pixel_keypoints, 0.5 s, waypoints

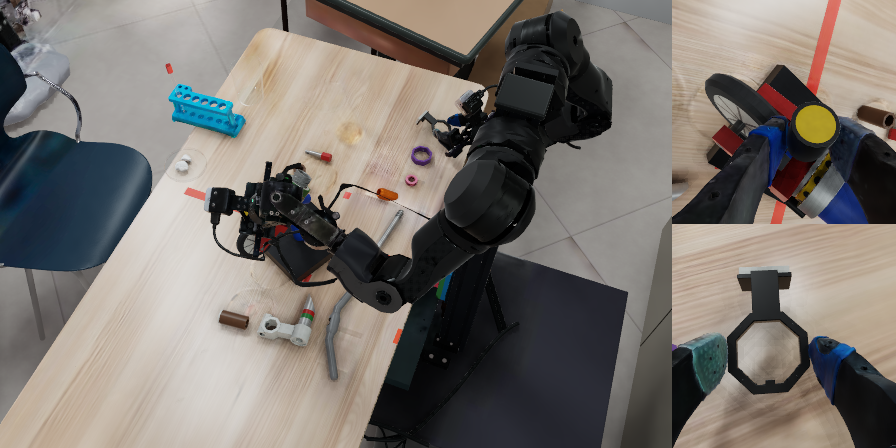R 237 -216 1594, -66 -25 71, 68 -61 42, 45. L -151 -16 1297, -32 10 94, 13 -98 15, 23. Camera 1240, 0 -56 -83

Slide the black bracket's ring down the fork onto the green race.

R619362440560370414562361407 L432475500418479499417495501
